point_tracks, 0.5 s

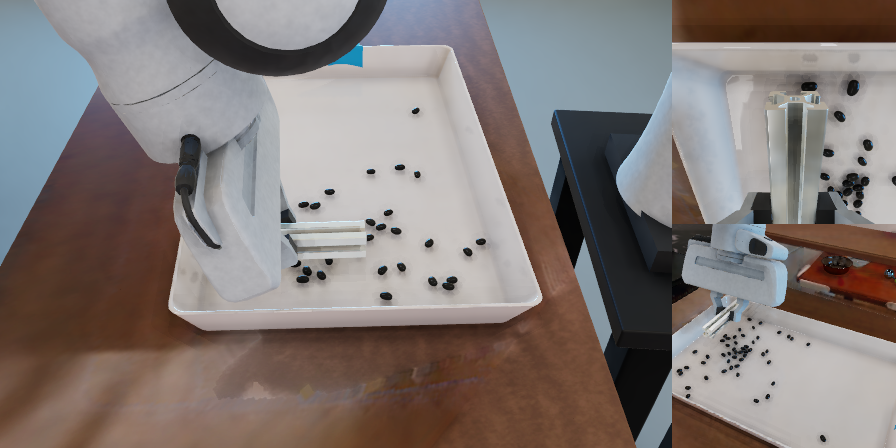R -40 8 528, 39 69 61, -6 -64 76, 20. Camera 398, 1 -76 -65
0: (199.1, 106.8, 0.454)
1: (282.1, 253.4, 0.513)
2: (281.8, 217.8, 0.543)

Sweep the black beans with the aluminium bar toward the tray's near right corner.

0: (198.4, 115.6, 0.453)
1: (279.7, 253.2, 0.519)
2: (280.0, 234.9, 0.534)
